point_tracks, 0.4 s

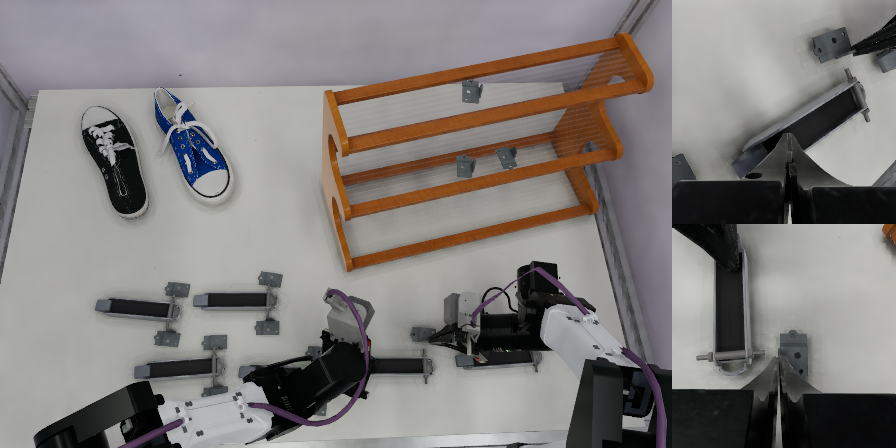R 164 192 977, -90 10 42, 9 -91 41, 2. L 58 227 966, 58 -25 78, 81 23 -53, 0. Camera 1003, 4 -42 -91
0: (508.2, 338.2, 0.926)
1: (434.2, 346.1, 0.972)
2: (434.5, 332.8, 0.981)
10: (328.6, 396.1, 0.872)
11: (376.6, 363.6, 0.960)
12: (366.3, 359.3, 0.971)

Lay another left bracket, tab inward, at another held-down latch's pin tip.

0: (505.9, 340.7, 0.933)
1: (432.6, 347.6, 0.980)
2: (432.9, 335.8, 0.988)
10: (327.1, 397.6, 0.876)
11: (373.6, 365.9, 0.966)
12: (363.3, 361.6, 0.977)
